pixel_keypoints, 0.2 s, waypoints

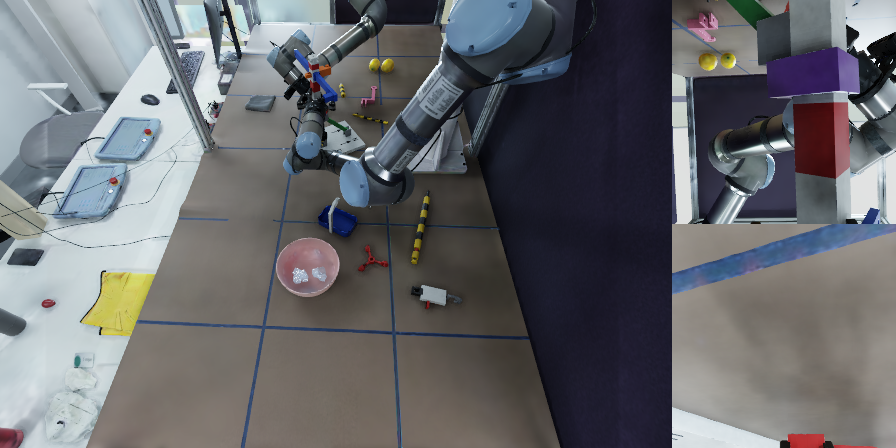R -61 -549 1575, 68 59 44, 32 -78 54, 24. L -63 -495 1247, 9 -81 58, -100 -6 7, 57. Camera 1016, -2 -58 -82

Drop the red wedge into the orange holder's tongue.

R469297499486328503488324495 L479333500472303500494304500
